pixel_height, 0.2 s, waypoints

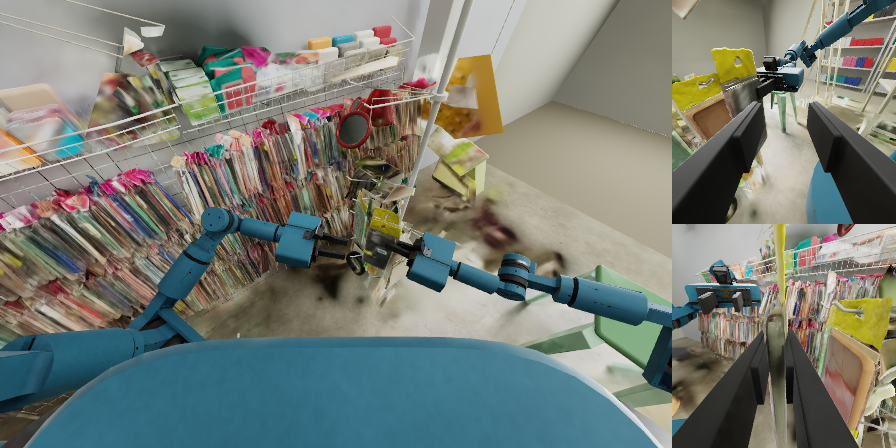R 150 522 368, -88 1 48, 48 0 88, 10. L 12 497 336, 97 15 -17, -17 0 -98, 36. Base. Camera 1268, 0 76 65, 100 0 0

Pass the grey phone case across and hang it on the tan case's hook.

R392243744500503500490 L342249771500500500499 B500500500
